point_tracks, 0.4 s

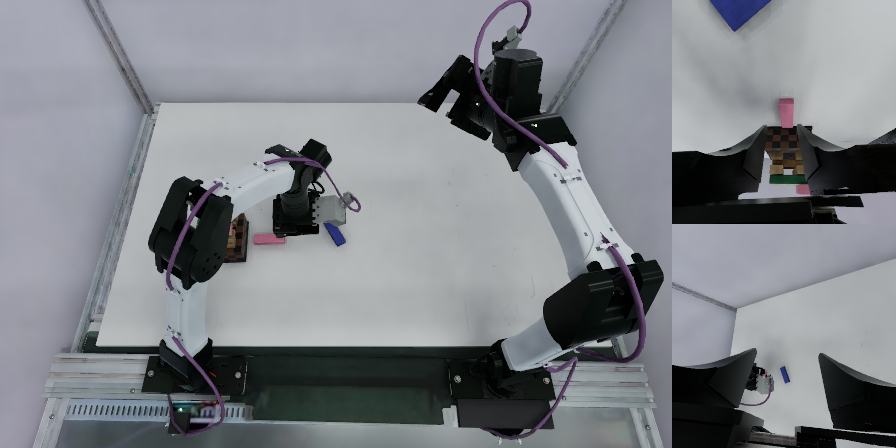R 205 -223 830, -27 -52 81, 85 27 45, 92. L -123 5 1015, -2 45 89, 3 89 -45, 47. Camera 945, -1 -49 -87
0: (476.6, 128.6, 0.732)
1: (421.0, 95.4, 0.805)
2: (464.2, 118.4, 0.855)
10: (277.9, 200.6, 0.908)
11: (282.8, 239.3, 1.000)
12: (283.6, 213.4, 1.030)

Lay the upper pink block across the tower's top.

0: (476.6, 128.6, 0.732)
1: (420.9, 95.4, 0.804)
2: (464.1, 118.4, 0.855)
10: (279.3, 205.0, 0.920)
11: (284.4, 244.5, 1.009)
12: (284.5, 218.8, 1.041)
